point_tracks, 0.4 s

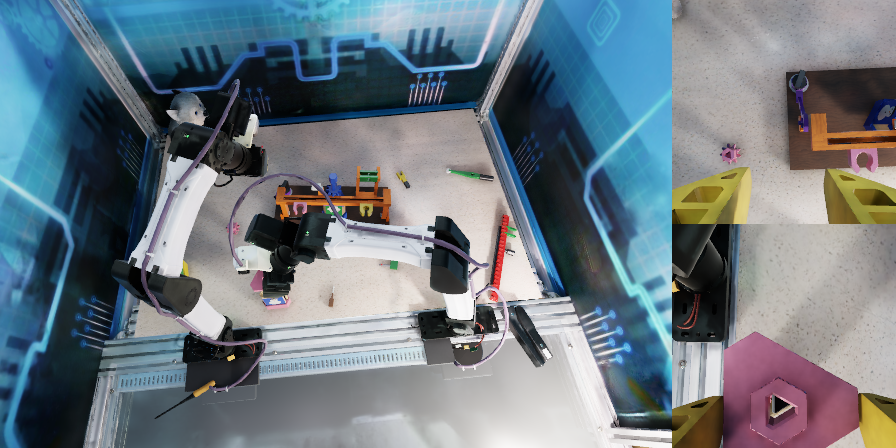R -160 121 850, -49 45 74, -13 -88 45, 63. L -197 -136 834, 6 -3 100, 100 6 -5, 34. Camera 982, -2 -47 -89
0: (287.6, 255.6, 0.761)
1: (268.3, 292.8, 0.831)
2: (266.8, 259.0, 0.869)
10: (232.6, 156.7, 0.715)
11: (262.0, 165.3, 0.833)
12: (238.8, 164.0, 0.836)

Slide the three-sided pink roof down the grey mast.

0: (288.7, 255.4, 0.760)
1: (268.7, 284.2, 0.839)
2: (267.9, 266.9, 0.858)
10: (232.6, 156.7, 0.715)
11: (262.1, 165.3, 0.833)
12: (238.7, 164.0, 0.836)
